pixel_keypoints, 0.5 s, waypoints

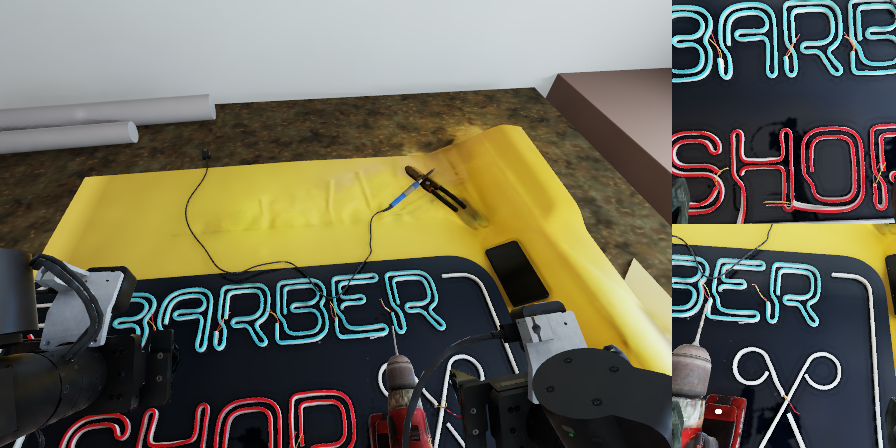R 184 168 387, -10 -6 99, 98 -15 9, 98. L -238 155 389, -5 22 97, 100 -5 7, 98. Camera 706, 0 -65 -76

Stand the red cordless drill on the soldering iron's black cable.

R609915531523795513626789490
